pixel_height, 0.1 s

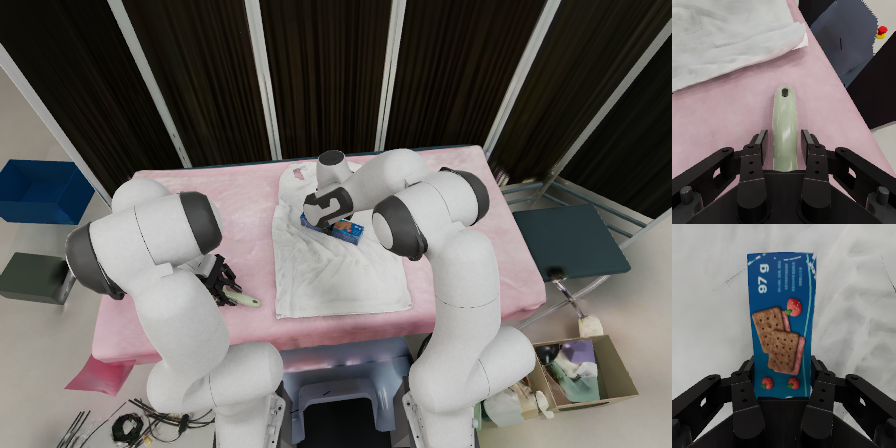R -24 1099 731, 0 100 -1, -40 -1 -92, 50. L -326 1106 482, 53 84 -12, -22 0 -97, 36. Camera 1142, -1 83 56, 100 1 0

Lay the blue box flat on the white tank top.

R334222067501500500527 L231293055500500500524
